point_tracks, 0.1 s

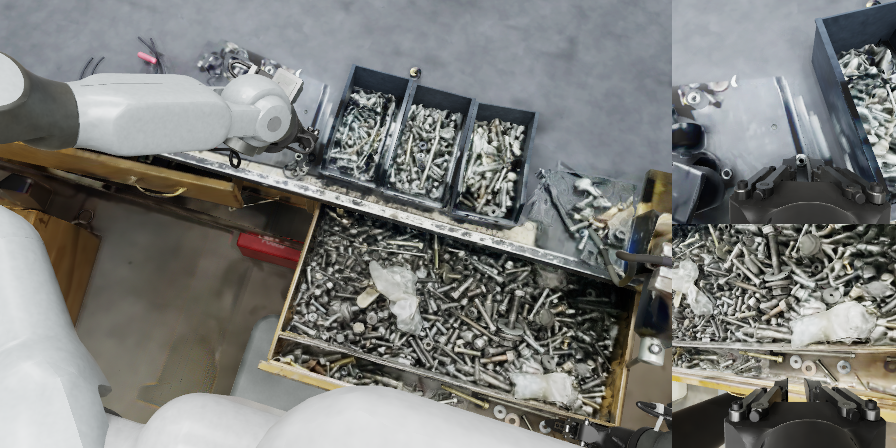R 361 332 995, -38 9 92, 88 35 33, 20. L -51 -162 1095, 21 -7 97, 85 50 -15, 14. Camera 1010, 0 -30 -96
0: (612.6, 442.0, 0.885)
1: (544.8, 421.9, 0.989)
2: (563.1, 427.5, 1.002)
10: (289.1, 129.0, 0.978)
11: (316.2, 139.2, 1.092)
12: (300.4, 130.3, 1.098)

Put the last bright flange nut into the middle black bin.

0: (612.6, 442.1, 0.885)
1: (544.8, 422.0, 0.989)
2: (563.1, 427.6, 1.002)
10: (288.0, 128.8, 0.968)
11: (312.1, 137.2, 1.084)
12: (302.7, 131.9, 1.087)
